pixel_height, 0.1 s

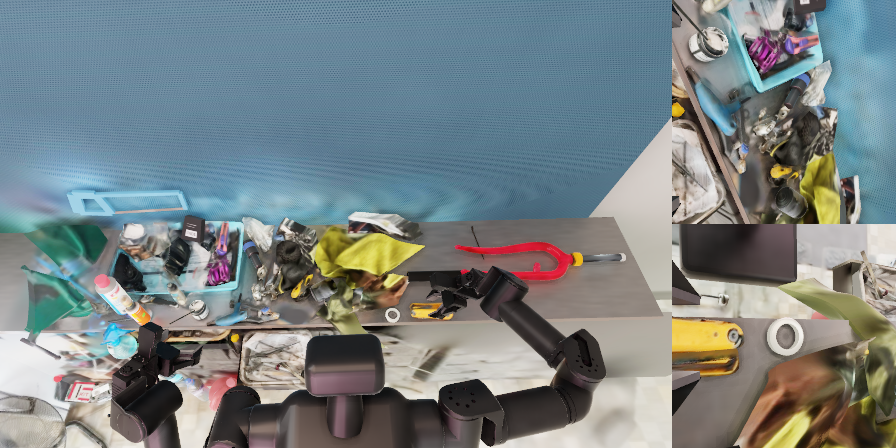R 280 1239 531, -54 84 0, 1 1 100, 51. L -439 1085 380, 32 59 74, 92 0 -40, 107. Camera 1482, -2 82 57, 100 3 0

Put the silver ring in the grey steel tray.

R422307245500499498507
